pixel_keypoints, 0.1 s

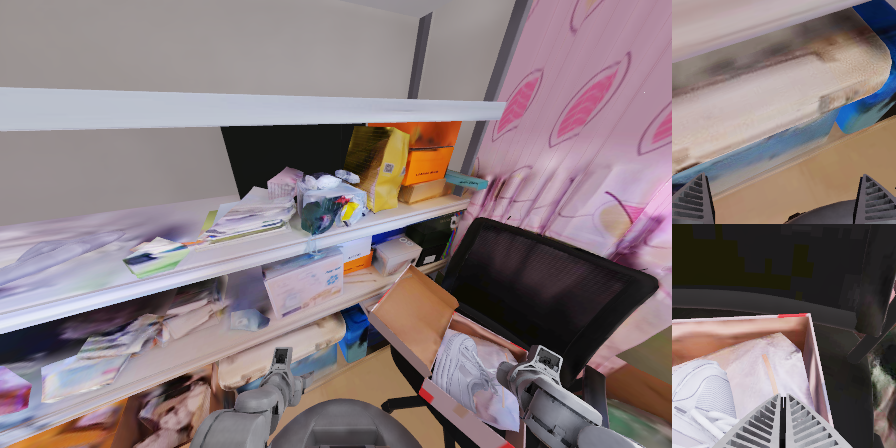R 525 439 557, 50 40 77, 69 35 -64, 1. L -140 496 618, 1 47 88, 100 1 -1, 119. Base. Camera 891, 0 -87 -50

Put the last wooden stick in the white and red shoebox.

R680741527669725516674730526 L449740500 B500500500
